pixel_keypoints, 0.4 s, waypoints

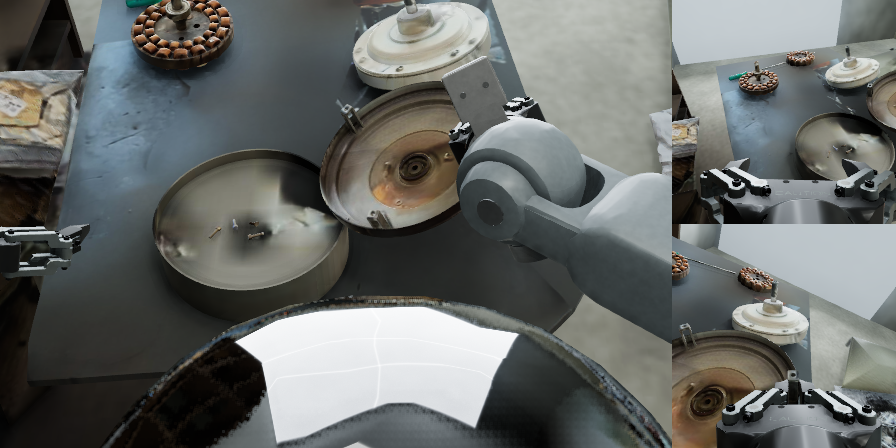R 165 -118 1009, 9 -29 95, 90 -39 -20, 12. L -272 -7 868, 27 -23 93, 95 21 -22, 101. Camera 866, -5 -65 -76

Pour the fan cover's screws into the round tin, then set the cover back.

R739460513721440512740437515
